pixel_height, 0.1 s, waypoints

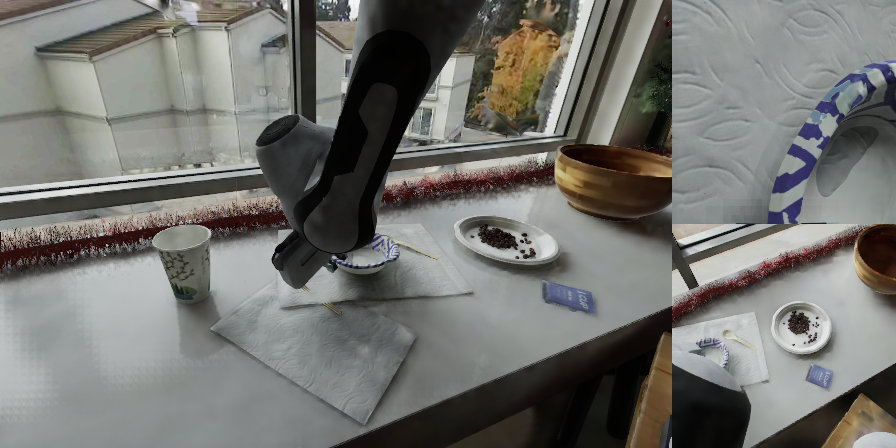R 9 361 550, 30 91 28, 64 -41 64, 15. Camera 405, 1 46 89, 100 -2 0

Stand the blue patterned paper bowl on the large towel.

R334261041500501501499
